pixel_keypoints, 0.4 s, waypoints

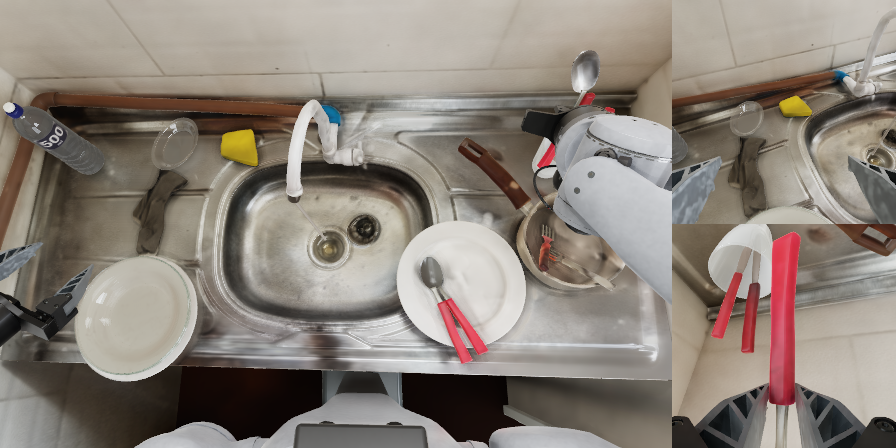R 332 -154 604, 29 -46 84, -95 -26 18, 14. L -370 52 579, 33 -59 74, 93 35 -13, 83. Camera 837, -6 -26 -97

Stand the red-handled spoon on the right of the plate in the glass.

R788402625781334576767331569
